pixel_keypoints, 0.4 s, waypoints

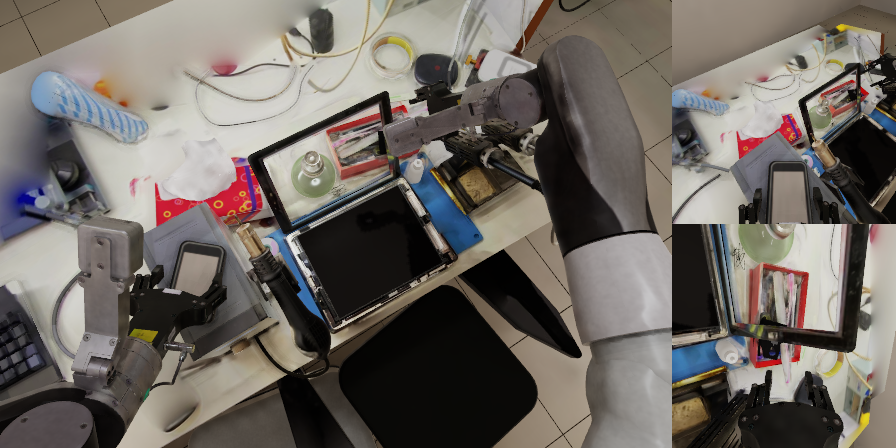R 146 -182 720, -36 -13 92, -34 -90 -27, 45. L -188 71 541, 6 -44 90, 99 13 0, 68. Camera 756, 3 -24 -97

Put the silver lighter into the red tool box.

R666309451617351459615294465 L219767415320641429241633426
